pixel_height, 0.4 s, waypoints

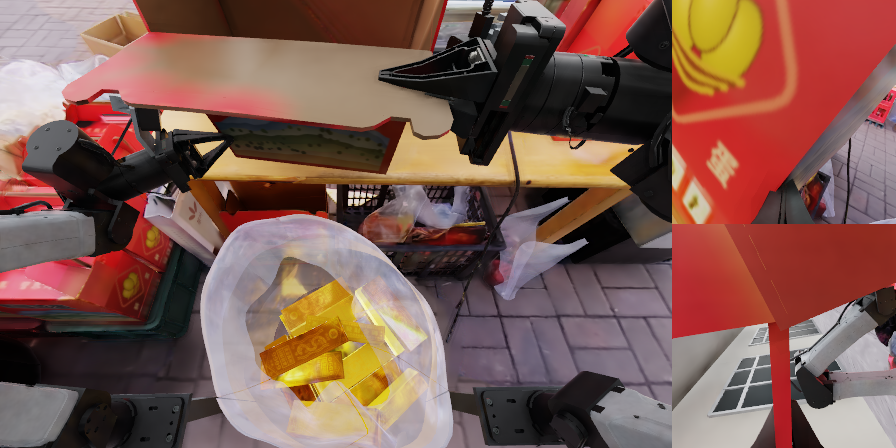R 49 136 211, -99 0 16, -3 99 -17, 3. L -178 318 334, 88 -7 47, 43 -29 -85, 0. Camera 444, 0 87 49, 100 -1 0

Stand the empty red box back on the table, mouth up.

R385048307481492499497 L225136122517495513500
